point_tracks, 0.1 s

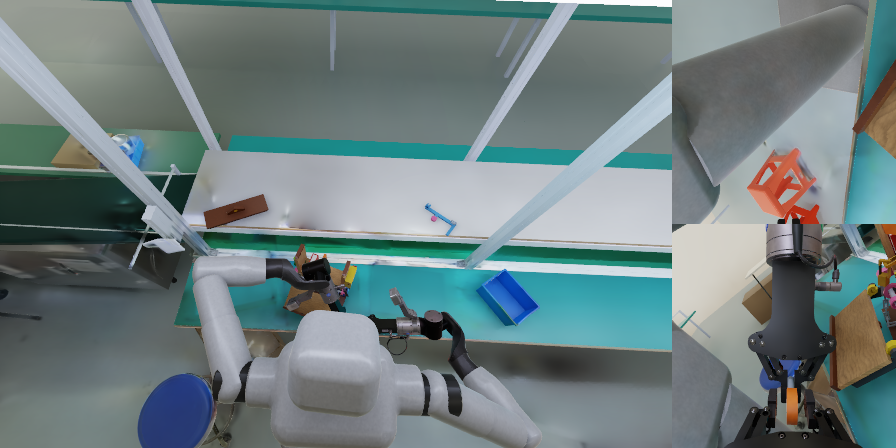R 73 355 974, -99 6 14, 11 -39 91, 26. L 37 367 985, 37 87 32, 11 -39 91, 6. Camera 1196, 2 -49 -87
0: (392.3, 326.0, 0.957)
1: (356.9, 331.2, 0.953)
2: (357.4, 321.6, 0.995)
10: (333.5, 302.1, 0.946)
11: (346.8, 326.0, 0.997)
12: (346.2, 331.5, 0.973)

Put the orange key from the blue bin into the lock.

0: (392.3, 326.0, 0.957)
1: (356.9, 330.8, 0.955)
2: (357.3, 322.0, 0.993)
10: (333.5, 302.0, 0.946)
11: (346.7, 326.6, 0.994)
12: (346.2, 330.8, 0.976)
